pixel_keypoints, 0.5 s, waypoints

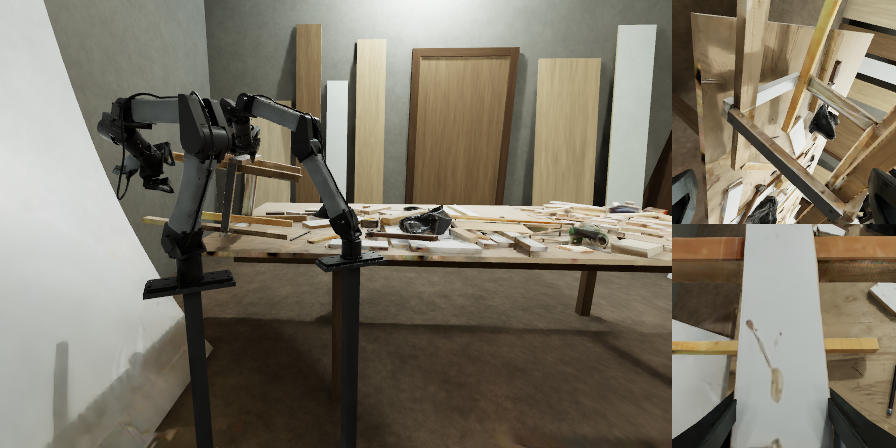R -336 -246 1259, -13 51 85, 98 18 4, 45. L -501 -143 1011, 15 43 89, -17 -88 45, 98. Camera 333, 1 -98 -20

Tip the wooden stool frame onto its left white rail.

R409375508415406513420406510 L309393500336406500334454500
